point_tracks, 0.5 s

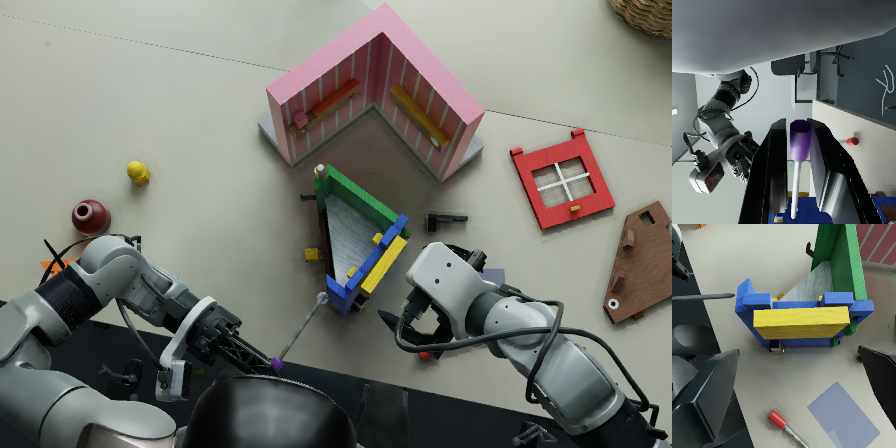R 78 66 786, -60 -24 77, 60 -77 22, 82. L -72 170 790, 83 55 -13, -1 24 97, 13. Camera 936, 0 -25 -97
0: (490.6, 321.8, 0.694)
1: (380.3, 321.4, 0.775)
2: (433.6, 248.1, 0.798)
10: (184.1, 316.7, 0.806)
11: (272.0, 378.8, 0.806)
12: (269.6, 377.8, 0.775)

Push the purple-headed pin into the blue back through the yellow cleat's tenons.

0: (490.7, 321.9, 0.694)
1: (380.1, 322.1, 0.775)
2: (434.2, 247.8, 0.798)
10: (188.6, 317.1, 0.812)
11: (273.8, 381.0, 0.805)
12: (272.4, 380.3, 0.785)
